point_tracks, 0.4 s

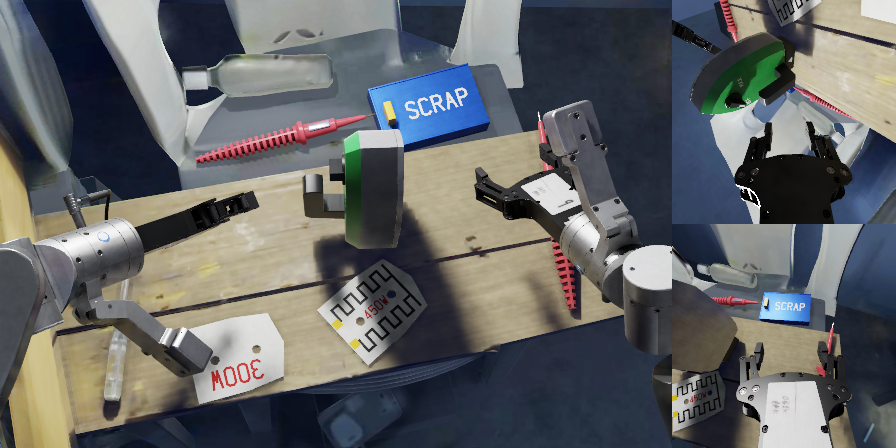R 195 -60 1018, -33 -51 79, 92 -36 16, 70. L -110 -14 970, 63 -26 73, -68 28 68, 43. Camera 1119, 0 -33 -95
0: (576.7, 225.0, 0.923)
1: (479.6, 182.6, 1.011)
2: (553.9, 153.7, 1.025)
10: (137.9, 242.8, 0.882)
11: (211.2, 219.1, 0.992)
12: (248.2, 201.6, 0.949)

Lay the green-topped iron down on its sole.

10: (143.6, 223.5, 0.885)
11: (218.8, 202.5, 0.992)
12: (259.3, 201.9, 0.950)
